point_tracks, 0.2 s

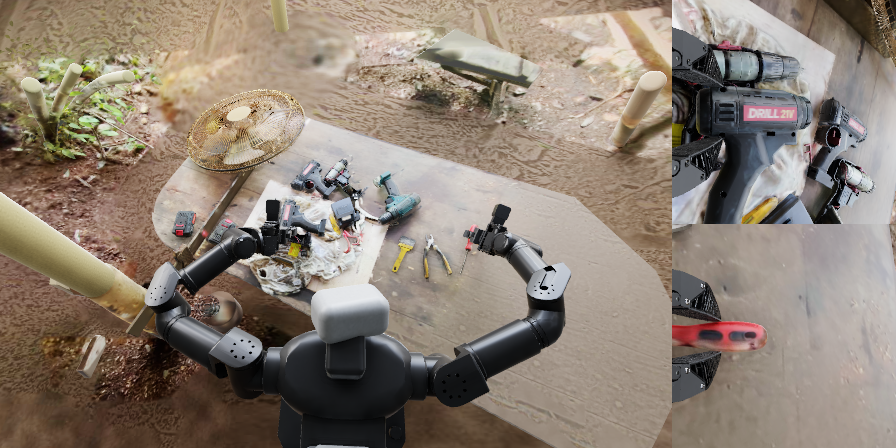R 538 51 1448, 8 -2 100, 92 38 -7, 30. L -197 14 1415, 9 -17 98, 99 9 -8, 51. Camera 1341, -1 -48 -88
0: (482.1, 238.8, 1.328)
1: (466.5, 234.6, 1.450)
2: (478.6, 239.5, 1.446)
10: (277.2, 233.8, 1.297)
11: (294.1, 228.5, 1.412)
12: (275.9, 226.8, 1.418)

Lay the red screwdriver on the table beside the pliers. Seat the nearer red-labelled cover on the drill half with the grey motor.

0: (482.1, 238.8, 1.328)
1: (468.3, 235.3, 1.449)
2: (476.9, 238.8, 1.447)
10: (273.5, 239.8, 1.289)
11: (286.7, 235.0, 1.407)
12: (271.7, 234.6, 1.408)
